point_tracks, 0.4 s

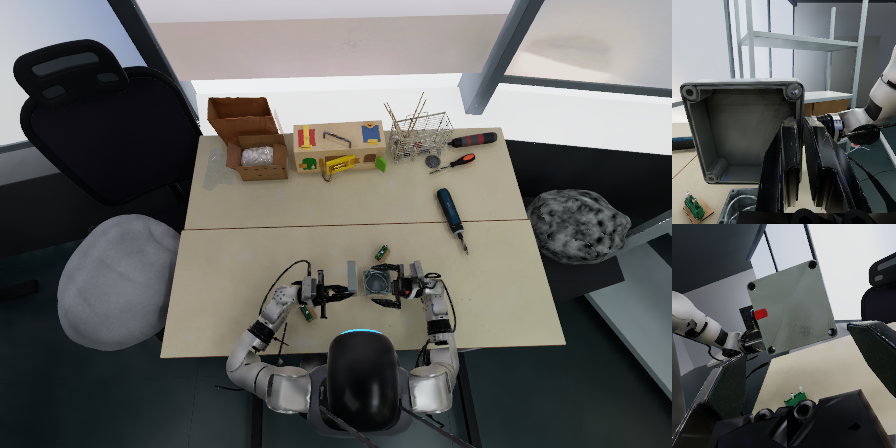R 102 155 883, -94 -16 -29, 2 -90 43, 80. L 33 169 840, 96 -13 -27, 0 91 -42, 5. Camera 1040, -1 -41 -91
0: (415.4, 288.4, 0.918)
1: (375.7, 302.9, 0.862)
2: (374.6, 265.4, 0.905)
10: (304.4, 295.5, 0.872)
11: (349.6, 297.3, 0.834)
12: (349.4, 287.2, 0.845)

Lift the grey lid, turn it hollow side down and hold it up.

0: (412.9, 287.7, 0.915)
1: (373.5, 303.1, 0.856)
2: (371.8, 265.2, 0.898)
10: (306.2, 296.6, 0.869)
11: (350.8, 297.1, 0.827)
12: (350.7, 289.0, 0.836)
